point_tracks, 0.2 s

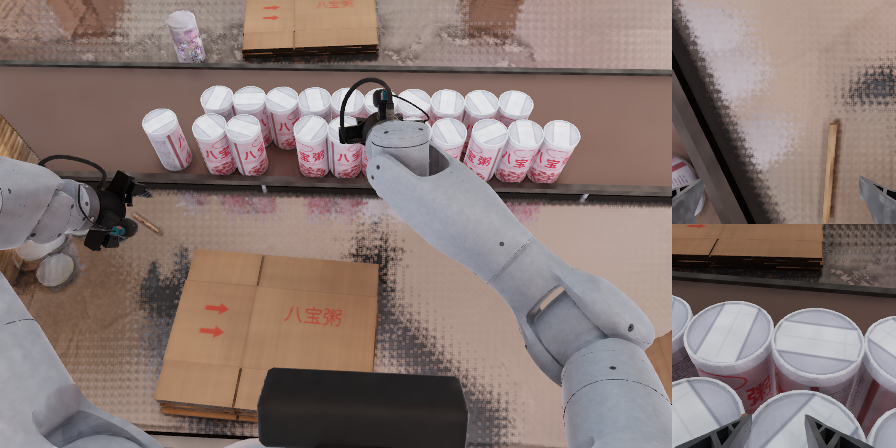R 69 -187 928, -6 -40 91, 100 -9 3, 22. L -366 -22 954, 25 1 97, -45 88 11, 70. Camera 880, -3 -51 -86
0: (384.4, 137.1, 0.819)
1: (362.9, 121.6, 0.928)
2: (386.2, 119.6, 0.929)
10: (92.7, 209.4, 0.838)
11: (128.7, 233.5, 0.959)
12: (148.8, 190.3, 0.949)

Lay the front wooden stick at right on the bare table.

0: (377.6, 137.0, 0.822)
1: (357.3, 121.4, 0.931)
2: (380.4, 119.5, 0.932)
10: (92.6, 209.5, 0.838)
11: (128.7, 233.4, 0.959)
12: (148.7, 190.3, 0.949)
